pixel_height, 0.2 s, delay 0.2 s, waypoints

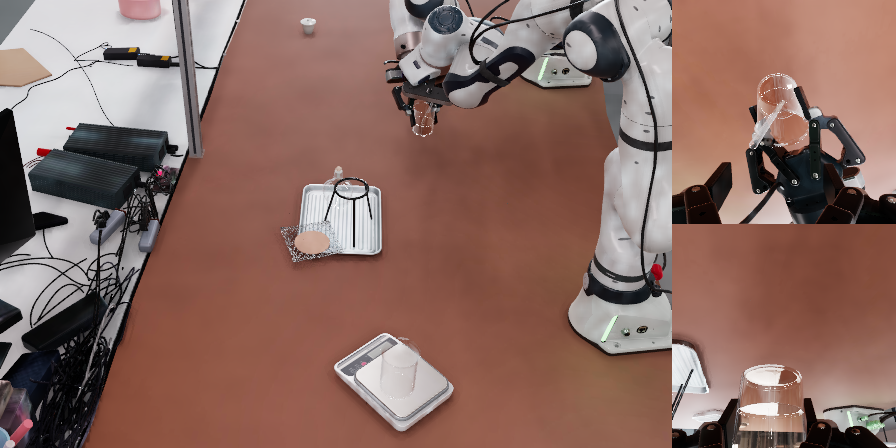R 247 1122 1745, 15 64 -75, 98 0 20, 53. L 251 1022 1728, 4 82 57, -97 -11 22, 75. Camera 1258, 1 64 76, 100 -2 0

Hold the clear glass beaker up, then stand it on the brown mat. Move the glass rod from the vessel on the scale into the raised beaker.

R424121136501499500459 L438077296500501500514
